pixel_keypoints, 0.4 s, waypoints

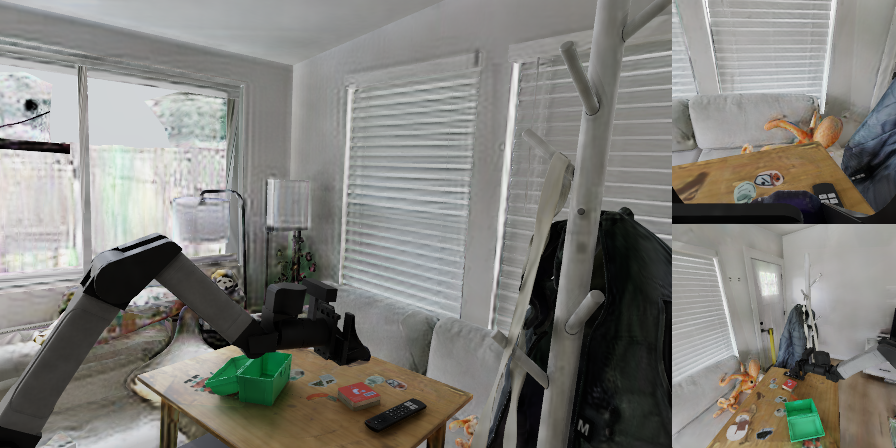R 38 264 935, 82 8 57, 56 12 -82, 62. Camera 502, 5 -99 -12

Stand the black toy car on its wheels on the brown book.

R477744536513712529535732538
